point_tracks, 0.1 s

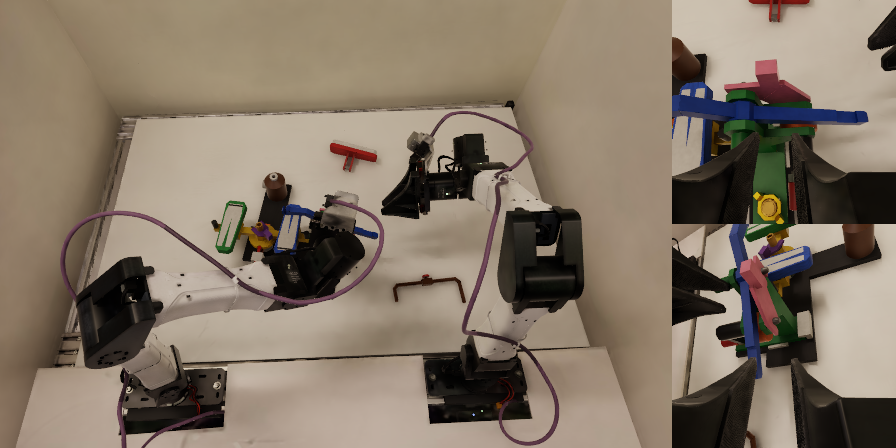R 108 -42 922, -98 5 20, 13 -59 80, 27. L -2 15 891, 17 -61 77, 98 21 -5, 26. Camera 945, -1 -51 -86
0: (444.7, 200.7, 0.898)
1: (386.4, 210.5, 0.903)
2: (387.2, 198.4, 0.941)
10: (324.0, 271.8, 0.799)
11: (346.0, 233.5, 0.890)
12: (324.0, 228.8, 0.892)

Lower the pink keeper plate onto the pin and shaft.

0: (444.6, 200.8, 0.898)
1: (386.3, 210.7, 0.903)
2: (387.2, 198.4, 0.941)
10: (324.0, 268.6, 0.781)
11: (345.4, 225.4, 0.866)
12: (322.3, 222.5, 0.870)
